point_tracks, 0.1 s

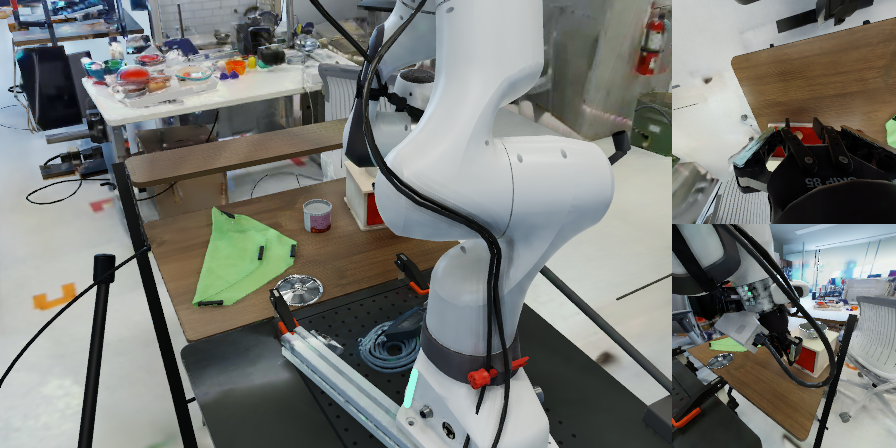R 142 -27 1300, -1 68 73, -96 20 -19, 44. Camera 743, 0 -85 -53
0: (406.2, 170.5, 1.212)
1: (414.8, 208.8, 1.306)
2: (387.2, 214.4, 1.294)

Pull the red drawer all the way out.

0: (401.4, 171.2, 1.248)
1: (409.6, 207.0, 1.345)
2: (382.6, 212.4, 1.333)
